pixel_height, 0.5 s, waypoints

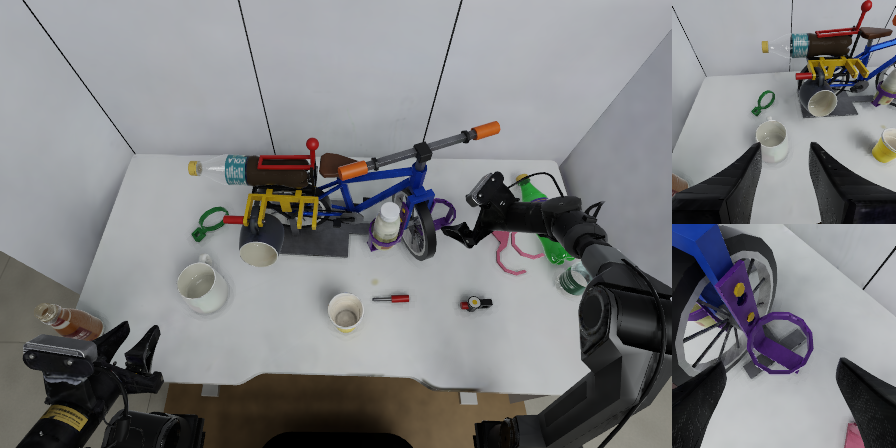R 258 713 423, -55 70 46, 63 -1 78, 95. L -295 558 134, 13 49 86, 99 -1 -14, 40. Camera 850, -1 87 49, 100 1 0

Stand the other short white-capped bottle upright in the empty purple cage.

R466215140499504500501 L137334292500500500500
